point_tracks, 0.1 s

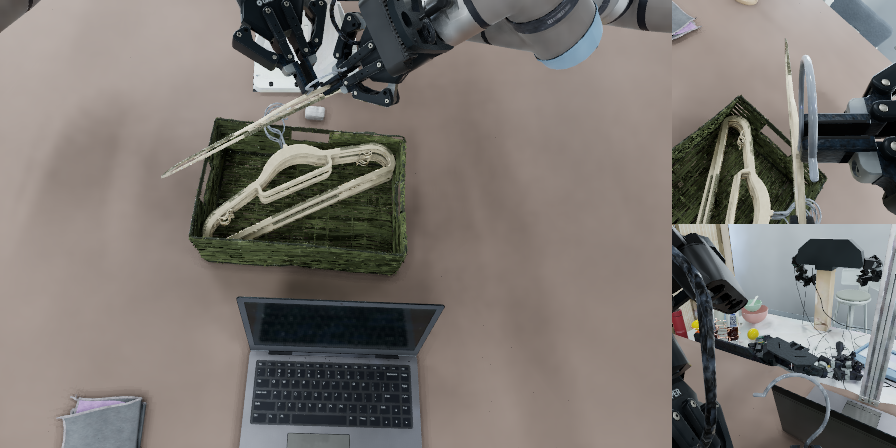R -36 -181 549, 44 89 13, -85 46 -25, 10. L -6 -194 609, -72 25 65, -43 -89 -14, 5. Camera 824, 5 -42 -91
0: (263.7, -9.8, 0.533)
1: (317.6, 76.6, 0.552)
2: (296.9, 85.5, 0.545)
10: (401.1, 41.4, 0.531)
11: (327.7, 77.8, 0.607)
12: (335.5, 94.5, 0.611)

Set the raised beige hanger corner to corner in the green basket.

0: (255.5, -24.1, 0.530)
1: (318.5, 59.9, 0.553)
2: (279.8, 76.0, 0.538)
10: (401.0, 41.5, 0.531)
11: (328.5, 79.5, 0.608)
12: (334.7, 92.8, 0.610)
